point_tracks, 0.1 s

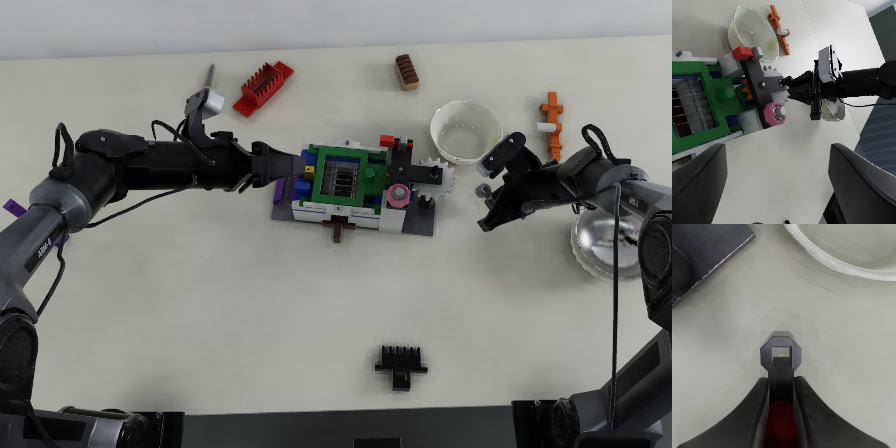R 269 -41 870, -25 8 97, 76 -60 24, 14. L -70 -78 687, 85 -5 52, 52 8 -85, 60. Camera 830, -2 -40 -92
0: (540.9, 189.5, 0.754)
1: (489.1, 205.6, 0.866)
2: (502.9, 193.8, 0.874)
10: (193.3, 164.4, 0.625)
11: (297.3, 164.7, 0.653)
12: (271.1, 165.7, 0.721)

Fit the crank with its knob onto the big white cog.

0: (542.1, 188.8, 0.750)
1: (492.3, 202.8, 0.864)
2: (500.4, 195.8, 0.869)
10: (193.2, 164.3, 0.624)
11: (297.2, 164.7, 0.653)
12: (271.0, 165.7, 0.720)
